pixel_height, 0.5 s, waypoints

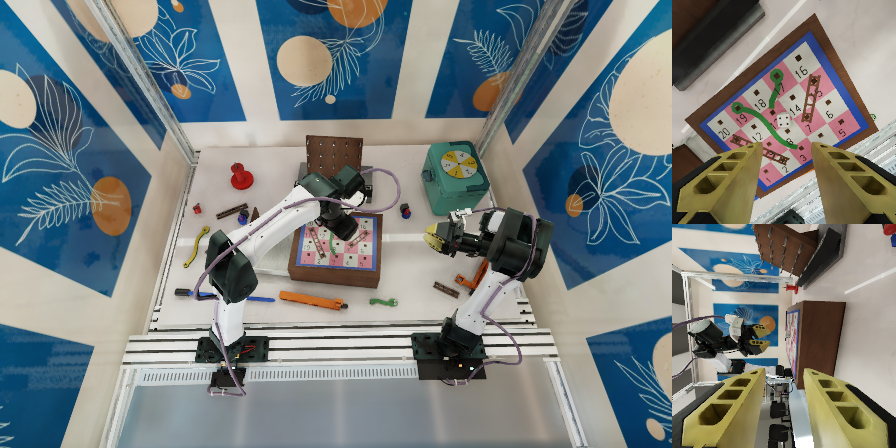R 262 829 439, -94 9 32, 10 100 1, 36. L 5 792 442, 17 97 18, 75 -1 -66, 47. Camera 973, -1 87 50, 100 1 0

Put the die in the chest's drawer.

R429233155496502503501 L341228171501483500501
